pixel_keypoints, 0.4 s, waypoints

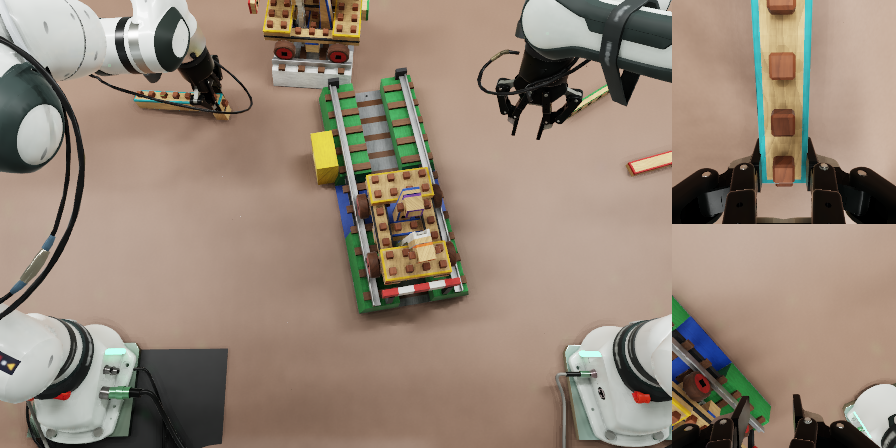R 345 -169 890, 7 64 76, 93 24 -29, 40. L -278 -286 1163, 15 40 90, 18 -91 38, 32. Camera 1035, -1 -35 -94

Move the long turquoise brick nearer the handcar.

R733246511694322520729338516 L362267500384314495382325505
